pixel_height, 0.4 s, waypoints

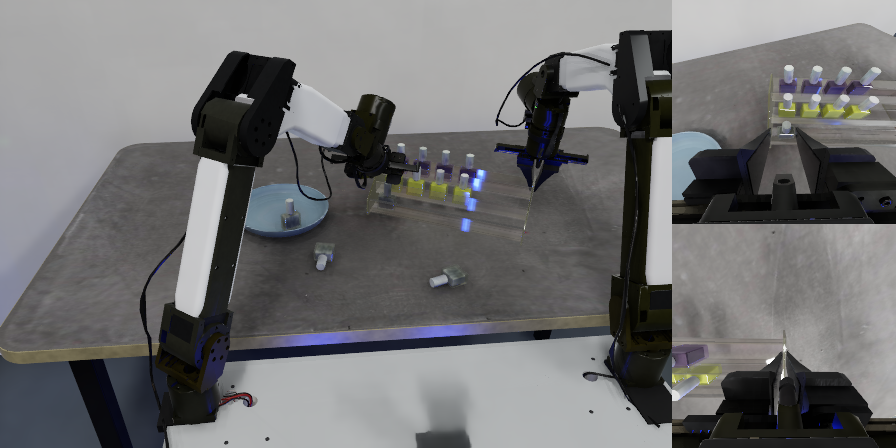R 390 502 932, 7 98 18, 93 0 -38, 4. L 89 480 943, 27 65 71, 94 -1 -34, 34. Camera 581, 0 53 85, 100 1 0

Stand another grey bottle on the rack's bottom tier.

R533186079500500500496 L317192099493442501501
